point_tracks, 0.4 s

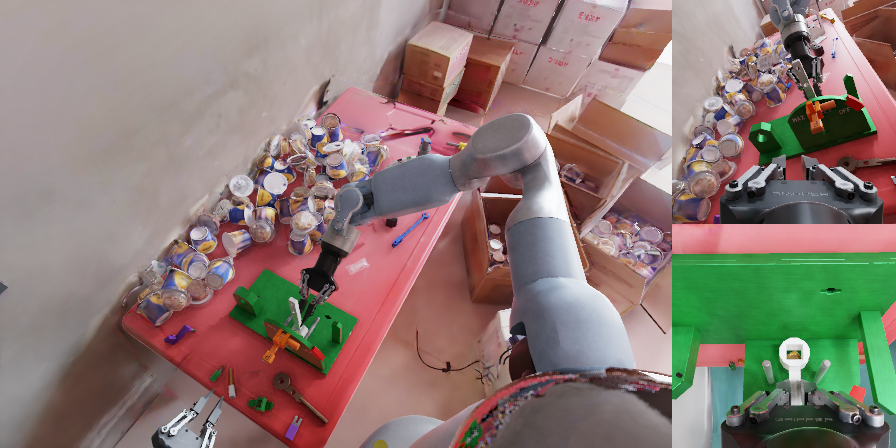R -82 222 864, -43 90 -5, 86 40 -31, 12. L -209 300 661, 22 -36 91, 78 63 6, 19. Camera 906, 0 -60 -80
0: (322.6, 273.7, 0.870)
1: (294.0, 318.2, 0.869)
2: (305.9, 325.0, 0.859)
10: (174.1, 460.2, 0.553)
11: (224.6, 403.1, 0.663)
12: (207.0, 389.8, 0.660)

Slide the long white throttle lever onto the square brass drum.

0: (321.8, 273.9, 0.869)
1: (295.6, 319.7, 0.868)
2: (302.9, 323.9, 0.862)
10: (174.1, 460.2, 0.553)
11: (224.7, 403.2, 0.663)
12: (206.8, 389.7, 0.660)
